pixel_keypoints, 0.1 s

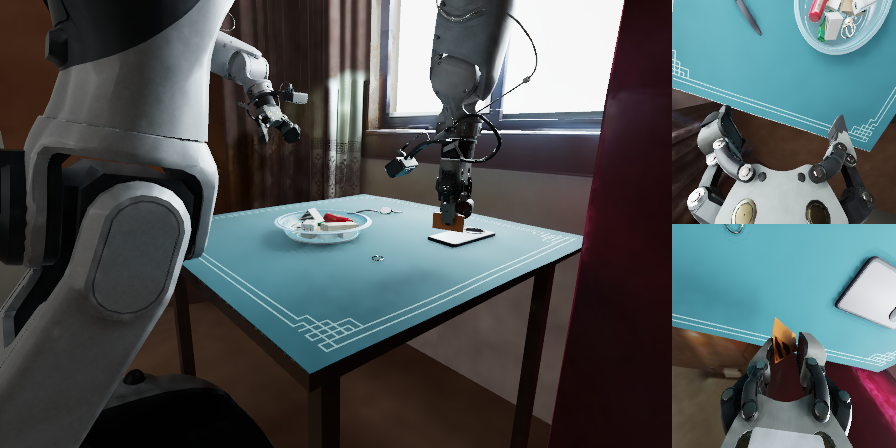R 217 -11 717, -1 97 25, 56 -21 80, 31. L -157 -233 1112, 40 92 -3, -53 21 -82, 120. Camera 259, 0 -97 -25

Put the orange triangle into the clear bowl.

R600390535593486552598483516 L430325500429382497462379503
